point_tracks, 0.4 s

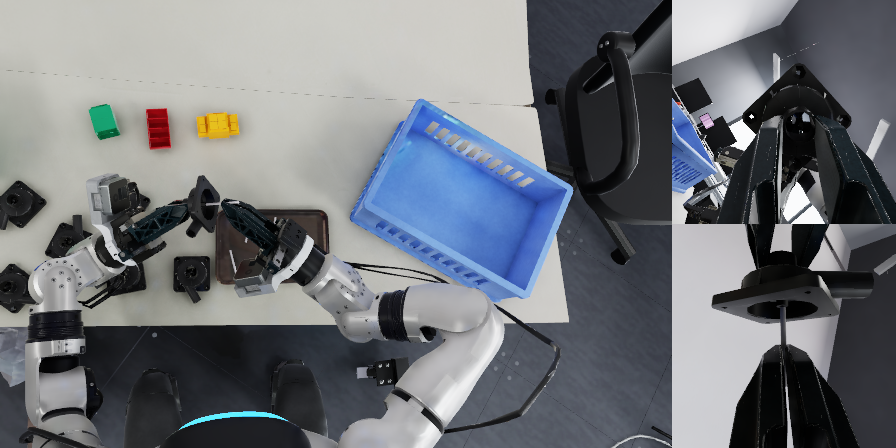R -125 -19 659, -74 -61 -29, -16 58 -80, 2. L -184 -20 670, 84 -44 -32, -21 28 -94, 17. Camera 860, 18 -21 -96
0: (307.5, 266.4, 0.694)
1: (234.5, 203.3, 0.668)
2: (228.9, 213.2, 0.651)
10: (114.8, 249.2, 0.708)
11: (178.0, 211.6, 0.653)
12: (191.9, 204.0, 0.687)

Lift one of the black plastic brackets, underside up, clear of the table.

0: (303.7, 266.8, 0.695)
1: (230.8, 203.9, 0.669)
2: (225.5, 213.1, 0.653)
10: (114.9, 249.0, 0.708)
11: (181.3, 209.5, 0.661)
12: (188.9, 205.4, 0.679)
